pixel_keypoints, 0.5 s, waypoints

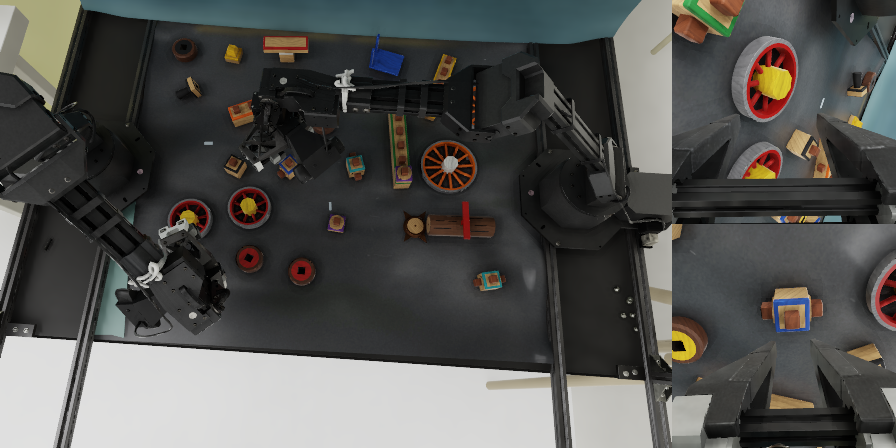R -93 -135 793, -1 27 96, -75 64 -19, 24. L -261 24 765, -35 -51 79, -27 -75 -60, 56. Camera 811, 1 -27 -96

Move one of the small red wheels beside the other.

R443345500461382501441405500 L371566479346509503388543493
